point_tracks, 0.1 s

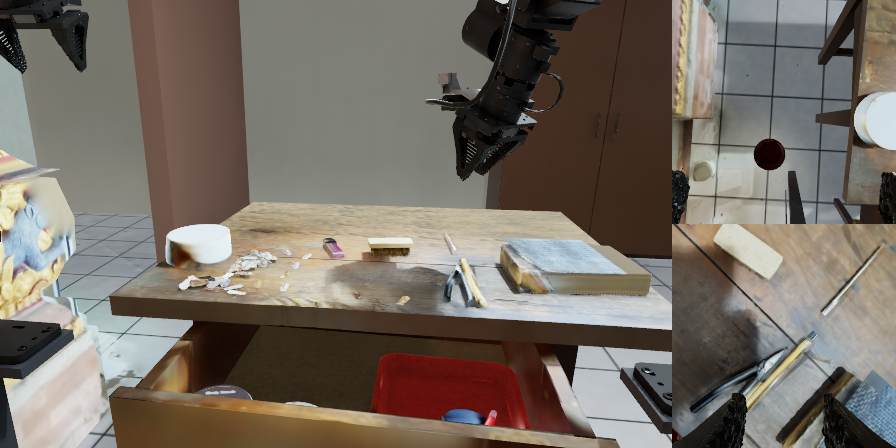R 201 -82 704, -23 78 58, 81 -18 56, 39. L -425 -240 713, 5 71 70, 99 4 -10, 94. Camera 287, 0 -96 -29
0: (508.6, 91.4, 0.635)
1: (459.3, 170.7, 0.688)
2: (485.7, 166.1, 0.721)
10: (7.5, -24.2, 0.629)
11: (86.0, 62.7, 0.707)
12: (14.3, 62.5, 0.719)

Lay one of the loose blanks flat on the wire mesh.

0: (478.0, 99.5, 0.652)
1: (429.3, 175.4, 0.702)
2: (452.9, 169.9, 0.741)
